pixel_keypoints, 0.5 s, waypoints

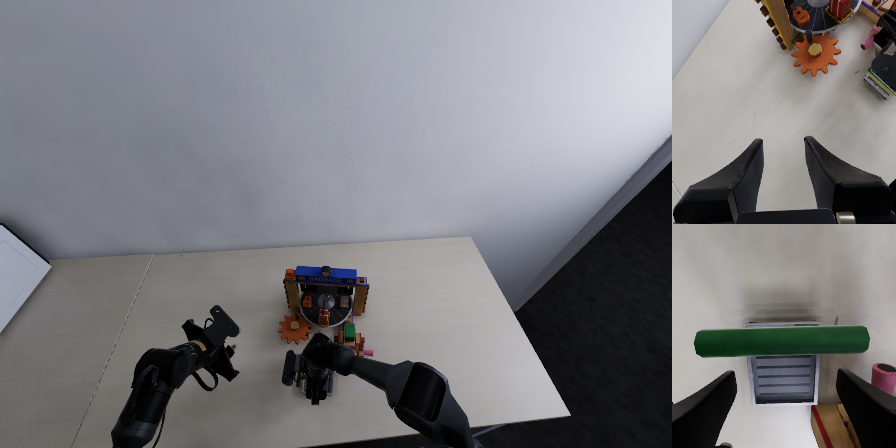R -53 452 836, -4 69 73, 5 -73 69, 86. L -271 291 694, 9 22 97, 73 65 -21, 36. Camera 971, 2 -69 -72

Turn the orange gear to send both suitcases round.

R489695408483732444486698404 L395660624430665590420643599
